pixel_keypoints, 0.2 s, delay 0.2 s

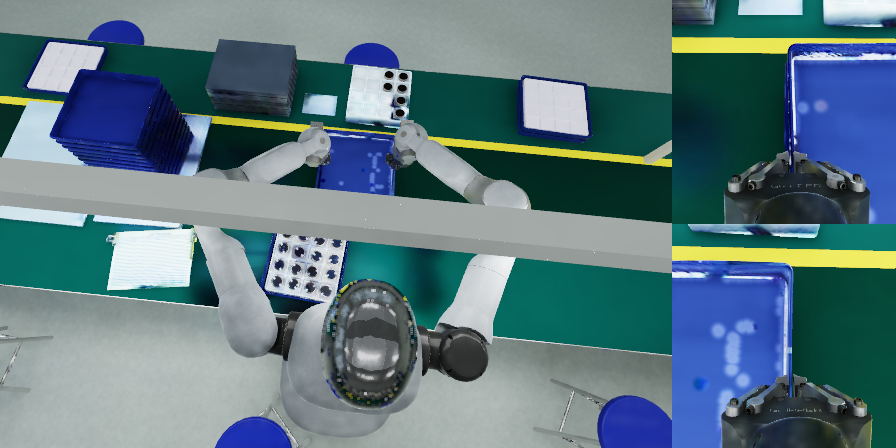R 221 -211 1346, 1 14 99, 100 8 -2, 6. L -65 -233 1354, 1 1 100, 100 9 -1, 6. Camera 1329, 1 -34 -94

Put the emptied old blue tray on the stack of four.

R562402501552416501562418501 L482401502490410502478409502
